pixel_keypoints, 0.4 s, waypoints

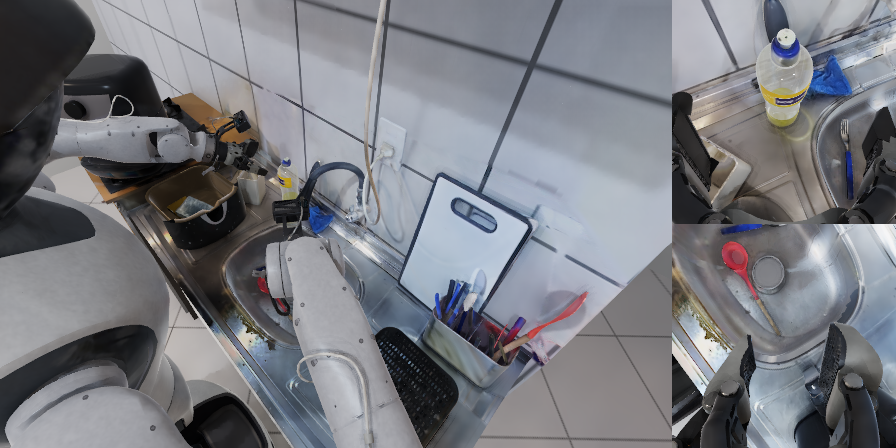R -66 78 699, -10 7 99, 99 -13 11, 49. L -225 -190 991, 81 10 58, 37 67 -64, 110. Camera 809, 1 -69 -72

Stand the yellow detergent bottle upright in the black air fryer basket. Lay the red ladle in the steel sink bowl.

R520624393506581421544587395 L387397504431428507422396502
